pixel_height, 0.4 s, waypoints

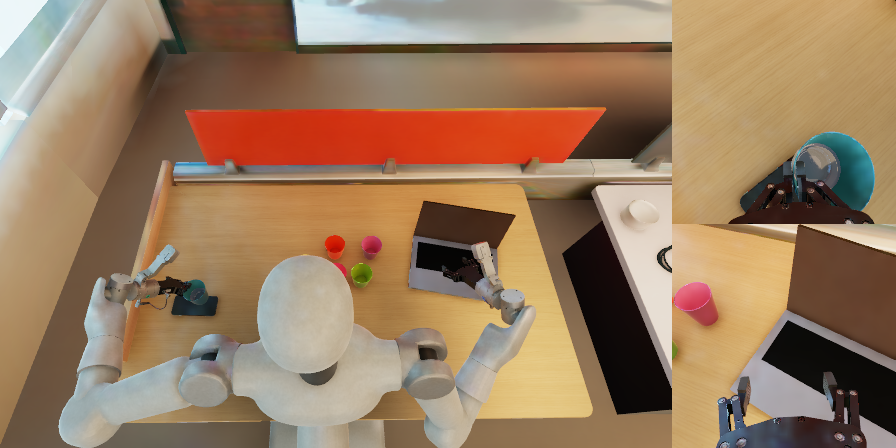R 397 1137 499, -32 59 74, 92 1 39, 71. L -505 1224 464, 41 82 39, 81 -13 -58, 4. Camera 1341, 0 87 50, 100 0 0

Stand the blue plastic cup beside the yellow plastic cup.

L232262121500514501496
